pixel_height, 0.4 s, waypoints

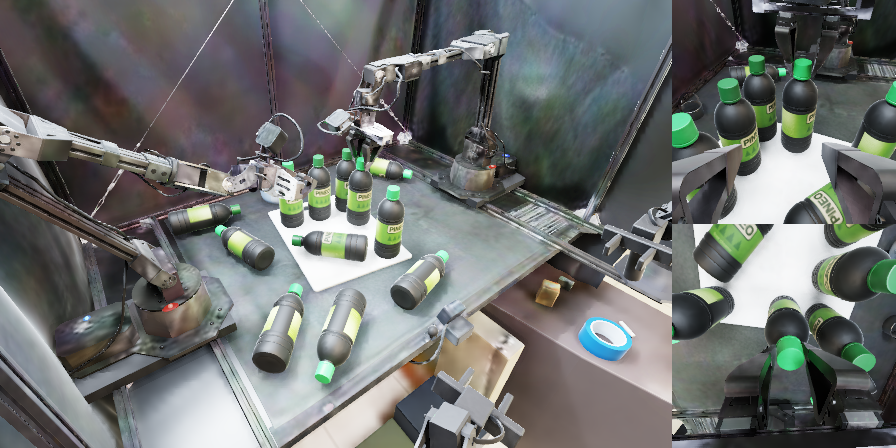R 68 409 828, -7 100 -4, -60 -1 80, 29. L -76 390 714, 64 33 70, 74 -1 -67, 66. Camera 604, 0 59 81, 100 0 0

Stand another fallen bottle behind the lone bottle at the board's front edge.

R372175186502500497471 L303179214500500500500
